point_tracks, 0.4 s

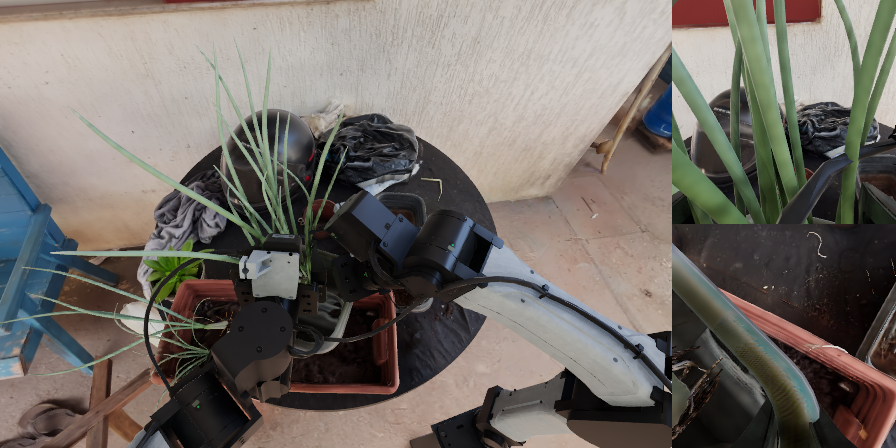R 22 83 567, -33 20 92, 89 -26 37, 14. L -72 35 494, 4 -74 67, 100 5 0, 75. Camera 800, 0 -58 -82
0: (381.9, 268.1, 0.456)
1: (340.2, 276.7, 0.560)
2: (358.1, 270.4, 0.573)
10: (273.5, 326.0, 0.414)
11: (319.6, 249.7, 0.494)
12: (254.2, 246.5, 0.494)

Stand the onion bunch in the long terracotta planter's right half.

0: (381.8, 268.0, 0.456)
1: (343.8, 275.3, 0.563)
2: (354.3, 271.6, 0.570)
10: (243.0, 297.6, 0.344)
11: (301.7, 212.4, 0.421)
12: (227.1, 209.3, 0.423)
